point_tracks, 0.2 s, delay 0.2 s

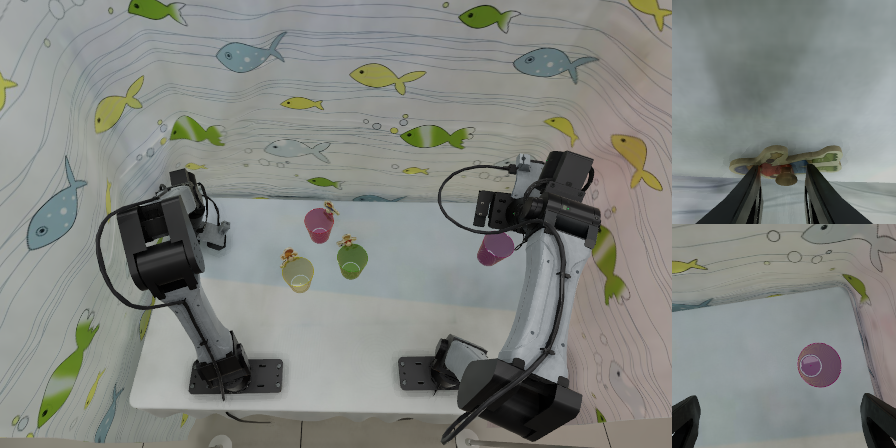R 339 -25 731, 9 -9 99, 99 14 -8, 97. L -408 57 964, -43 49 76, 11 87 -49, 29. Camera 891, 2 -50 -87
0: (530.0, 215.7, 0.612)
1: (474.4, 207.5, 0.735)
2: (533.8, 215.7, 0.726)
10: (188.1, 223.5, 0.872)
11: (181.9, 253.7, 0.952)
12: (183.5, 237.3, 0.976)

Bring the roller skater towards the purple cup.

0: (530.0, 215.7, 0.612)
1: (474.3, 207.5, 0.735)
2: (534.0, 215.7, 0.726)
10: (188.6, 224.4, 0.873)
11: (182.4, 252.8, 0.954)
12: (183.7, 239.9, 0.973)
